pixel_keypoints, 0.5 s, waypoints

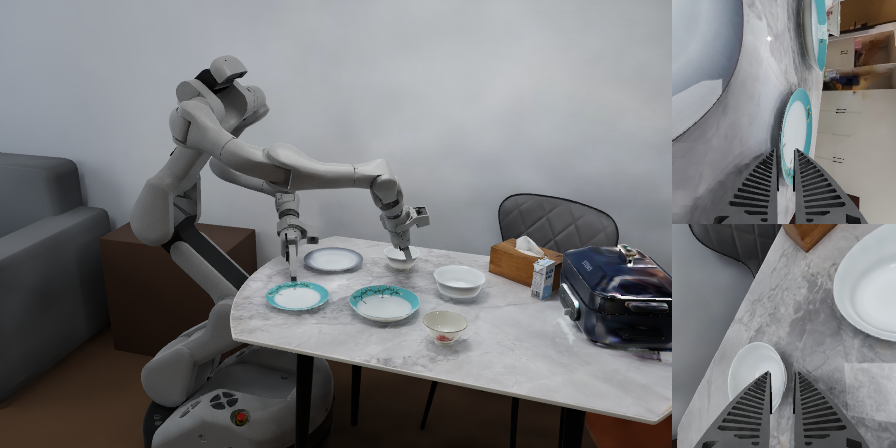R 229 99 1981, 26 57 78, 19 76 -62, 30. L -133 163 1946, 10 71 -70, 5 -70 -71, 21. Camera 851, 0 -94 -34

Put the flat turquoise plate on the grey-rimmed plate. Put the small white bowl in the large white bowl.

R564523510569549504571557514 L457542491460582494460588487
